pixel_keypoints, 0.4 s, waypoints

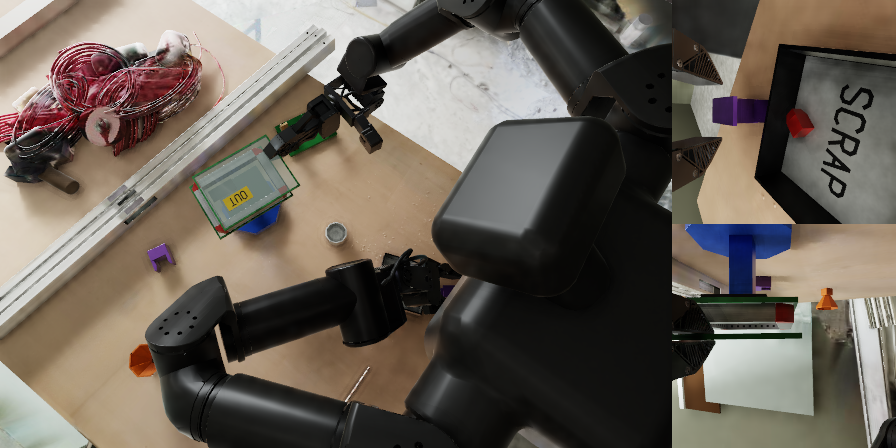R -134 -149 889, -80 58 -17, 1 -27 -96, 5. L 256 140 902, 70 18 69, -1 -96 27, 48. Camera 964, 0 -27 -96

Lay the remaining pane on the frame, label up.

R482348506437397502436391509 L589591500619573501622625499
